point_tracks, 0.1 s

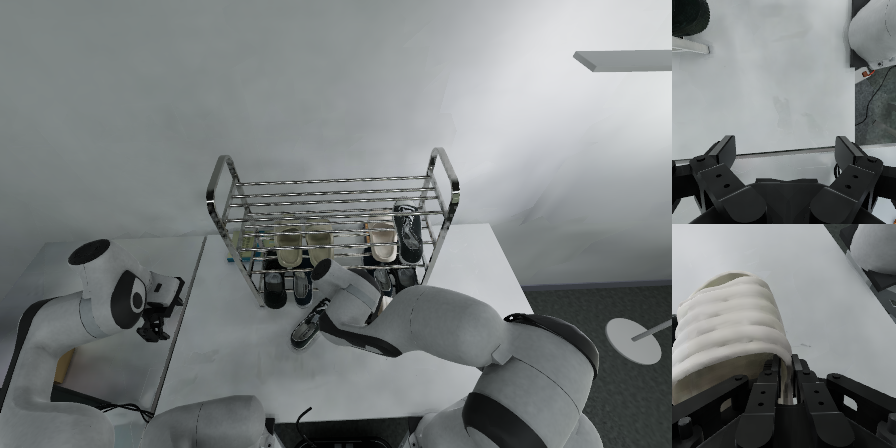R 130 319 947, 52 62 59, -37 78 -50, 9. L -444 261 798, 5 64 77, -5 77 -64, 85. Camera 1135, -2 -65 -76
0: (358.8, 305.9, 0.876)
1: (377.6, 318.6, 0.954)
2: (374.9, 327.1, 0.940)
10: (148.9, 300.3, 0.706)
11: (164.3, 339.5, 0.765)
12: (180.1, 301.8, 0.832)

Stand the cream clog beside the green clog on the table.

0: (362.2, 308.9, 0.886)
1: (379.6, 325.5, 0.957)
2: (376.8, 331.0, 0.948)
10: (149.0, 300.2, 0.706)
11: (164.3, 339.5, 0.765)
12: (180.1, 301.8, 0.832)
